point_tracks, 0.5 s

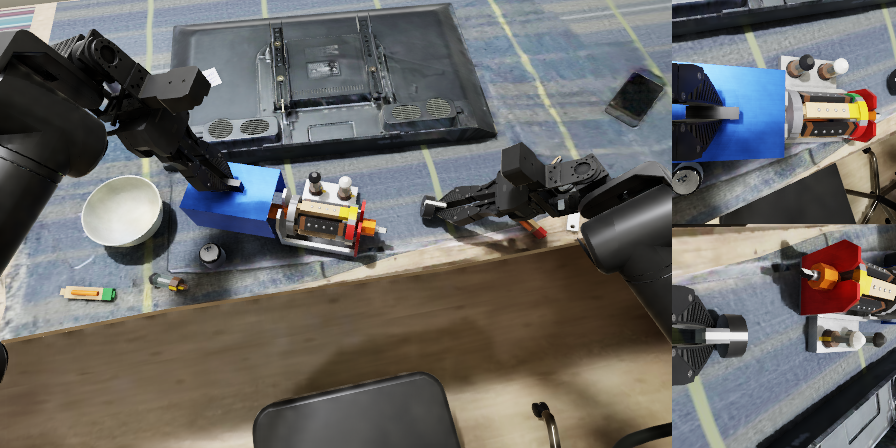R 217 -29 726, -63 16 76, 18 -92 35, 14. L -194 -73 621, 37 42 83, -18 91 -38, 12. Camera 691, 0 -39 -92
0: (503.8, 196.4, 0.635)
1: (444.1, 217.5, 0.720)
2: (445.5, 202.0, 0.732)
10: (168.7, 137.2, 0.522)
11: (218.9, 189.1, 0.614)
12: (224.6, 172.8, 0.627)

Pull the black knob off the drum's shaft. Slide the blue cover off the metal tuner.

0: (501.8, 192.2, 0.649)
1: (443.2, 218.6, 0.730)
2: (445.1, 195.9, 0.749)
10: (106.3, 124.4, 0.479)
11: (174.4, 172.9, 0.579)
12: (175.9, 162.0, 0.587)
